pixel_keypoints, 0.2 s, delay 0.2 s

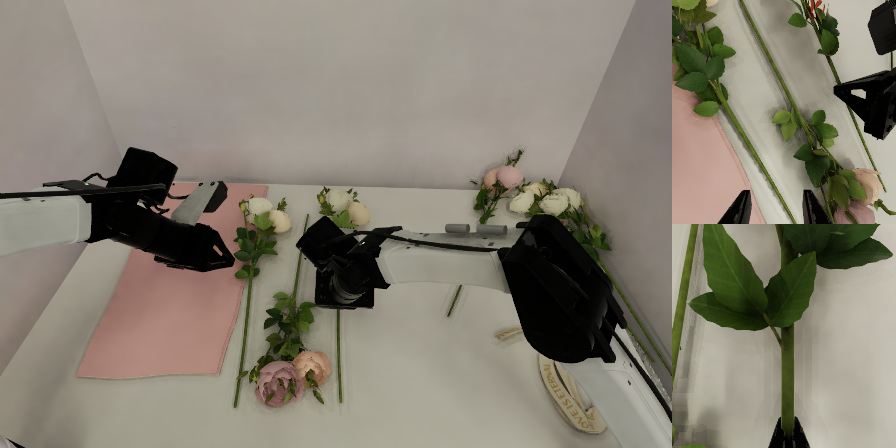R 5 134 836, -12 30 95, 99 8 10, 4. L -192 60 736, 54 35 76, 81 4 -59, 32. Camera 691, 1 -75 -66

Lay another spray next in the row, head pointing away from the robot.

R511599511495615509505615509 L326518500398555498376551502
